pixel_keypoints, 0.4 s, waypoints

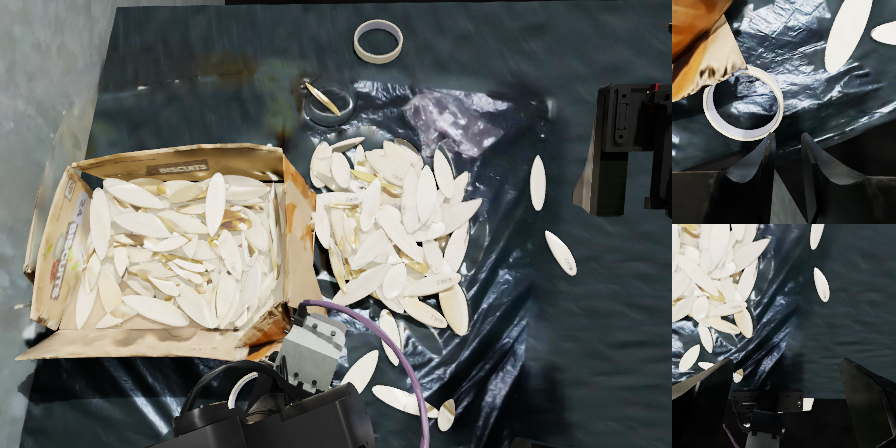R 274 -32 425, -1 -15 99, 100 -1 0, 87. L -55 232 556, 15 1 99, 93 34 -14, 21. Camera 699, 0 -36 -93

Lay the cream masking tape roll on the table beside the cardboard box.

R884470500 L420861485467801489432779489
